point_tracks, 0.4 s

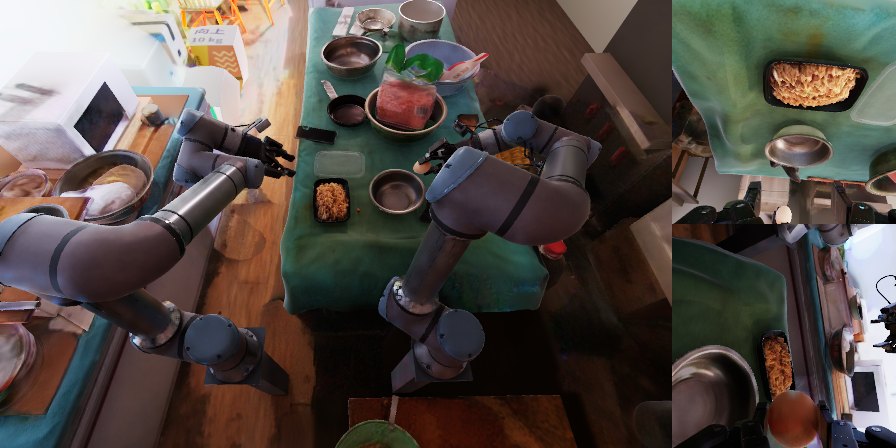R 283 -185 1055, -86 27 44, -51 -59 -62, 42. L -135 -178 1005, 80 26 54, -11 -82 56, 59. Camera 1405, -2 -53 -85
0: (462.7, 152.5, 1.001)
1: (427.5, 172.9, 1.074)
2: (420.9, 159.2, 1.035)
10: (255.1, 150.8, 0.940)
11: (291.5, 156.6, 1.027)
12: (292.3, 175.4, 0.982)

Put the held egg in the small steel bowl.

0: (412.6, 155.0, 1.002)
1: (378.1, 173.6, 1.057)
2: (373.2, 164.8, 1.023)
10: (309.2, 152.3, 0.968)
11: (343.8, 156.1, 1.041)
12: (344.7, 175.4, 0.998)
